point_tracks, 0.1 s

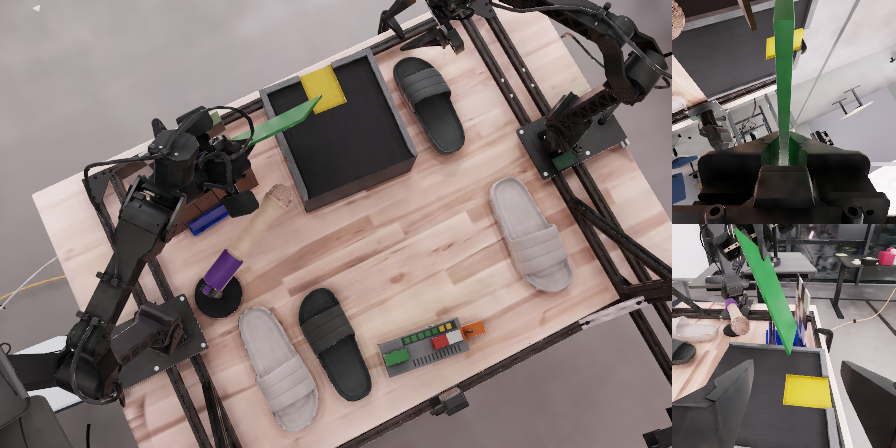R 108 -338 1146, -84 51 18, -49 -86 15, 59. L -150 -134 1098, 58 -51 64, -45 -85 -27, 5. Camera 1386, 1 -18 -98
0: (457.2, -6.9, 1.124)
1: (408.8, 50.5, 1.140)
2: (386.3, 13.8, 1.152)
10: (196.6, 177.4, 1.021)
11: (243.8, 138.2, 1.095)
12: (250.9, 151.2, 1.101)

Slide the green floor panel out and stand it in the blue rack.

0: (457.2, -6.9, 1.124)
1: (408.8, 50.6, 1.140)
2: (386.2, 13.7, 1.152)
10: (164.6, 178.0, 1.009)
11: (210.4, 146.0, 1.098)
12: (216.8, 156.2, 1.101)
